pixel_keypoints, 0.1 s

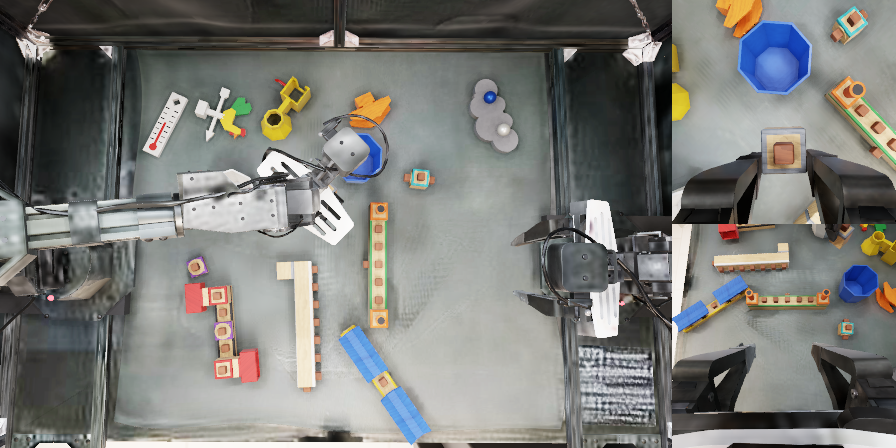R 240 57 590, -58 9 81, 0 -99 11, 55. L -26 -46 719, 22 -14 96, 72 69 -6, 31. Camera 864, 1 -10 -100

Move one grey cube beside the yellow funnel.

R784564500685612500683520501 L452418551482419544462401542
